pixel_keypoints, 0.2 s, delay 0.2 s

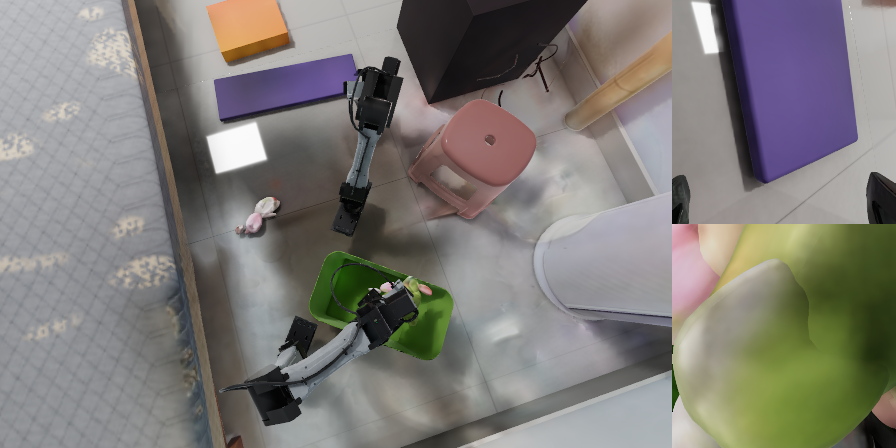R 138 252 907, 25 15 96, 68 68 -28, 75. L 80 -521 1182, -50 -40 77, -3 -88 -47, 86. Camera 1180, 0 -19 -98

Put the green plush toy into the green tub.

R548638590537616576556647587 L539301500521278502521318498
